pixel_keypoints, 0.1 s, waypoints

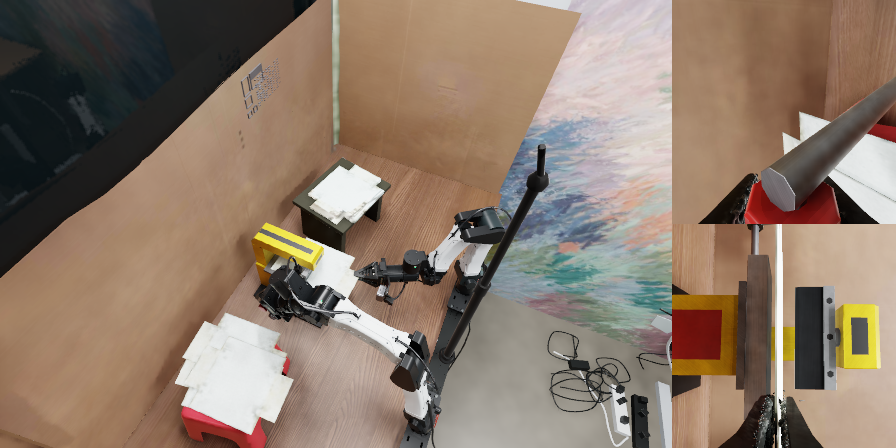R 67 165 1355, -100 3 -4, 1 -61 -79, 2. L -200 209 1142, -69 11 72, 57 69 44, 29. Camera 1367, 0 -61 -79

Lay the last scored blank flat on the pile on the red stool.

R559575499522579496523576502 L454615500433620498423606501
